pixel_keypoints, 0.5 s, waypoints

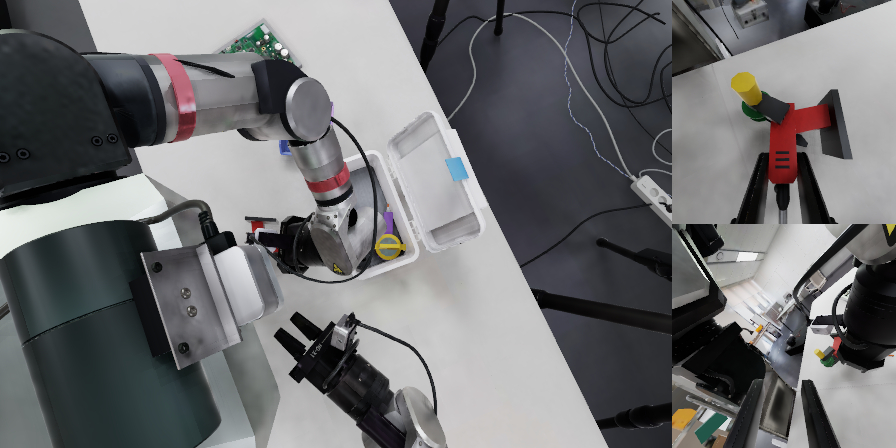R -81 183 692, -77 -62 14, 46 -38 80, 37. L -122 50 867, -64 8 76, 6 -99 15, 26. Camera 918, 0 -15 -99

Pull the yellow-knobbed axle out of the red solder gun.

R535721483468693542487647507 L477530500446527498444540503
